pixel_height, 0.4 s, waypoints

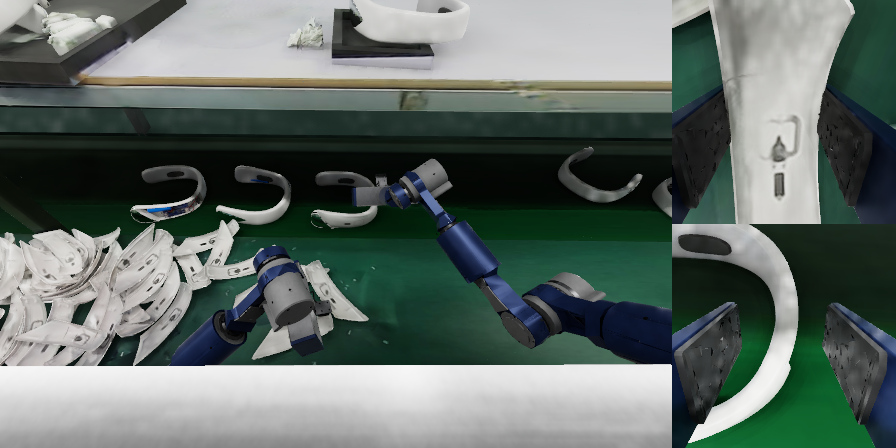R 118 607 591, 0 71 70, 100 -3 3, 45. L -51 659 225, 13 99 3, 28 0 -96, 43. Base. Head 0 52. Camera 676, 0 78 62, 100 0 0

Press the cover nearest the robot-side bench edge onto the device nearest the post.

R370196088500488514524 L311326041498500501457 B500500500
